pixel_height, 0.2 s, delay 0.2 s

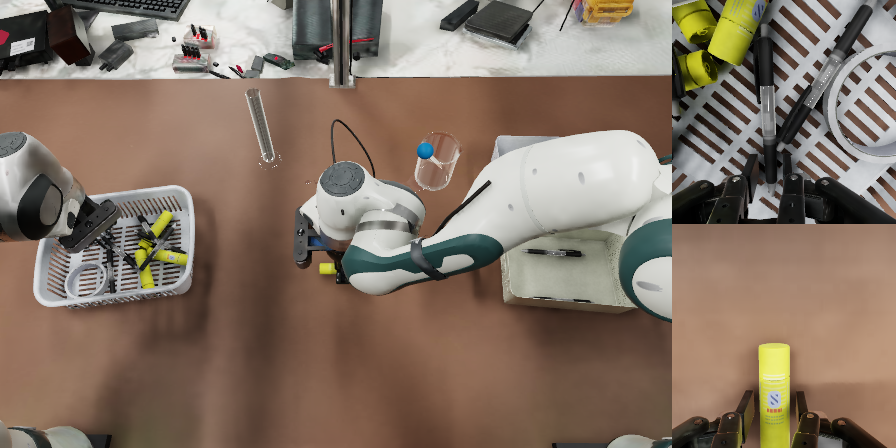R 1 922 391, 0 100 0, 1 0 100, 38. L -549 921 467, 0 100 0, -63 0 -78, 24. Camera 937, -2 88 48, 100 2 0

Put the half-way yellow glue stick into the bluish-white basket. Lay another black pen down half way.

R344267022500500500462 L104238023500500500476
